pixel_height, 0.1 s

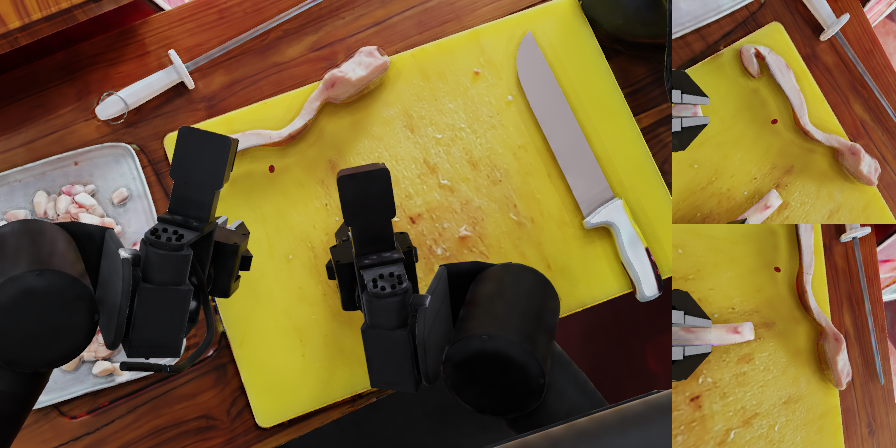R 28 780 150, -10 82 56, 98 -1 19, 15. L -117 753 143, 12 91 40, 97 -1 -26, 10. Camera 836, 0 98 20, 100 0 0

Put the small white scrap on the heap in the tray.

R315248055500498501499 L164222085500496501498
